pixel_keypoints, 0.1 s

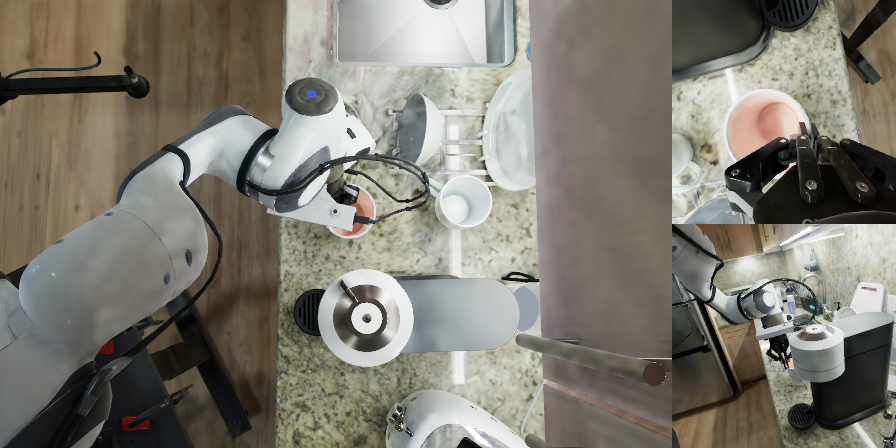R -21 -32 1051, 2 39 92, -97 -21 11, 7. Camera 1132, 1 -12 -99

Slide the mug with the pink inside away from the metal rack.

R483438490496480492485481491
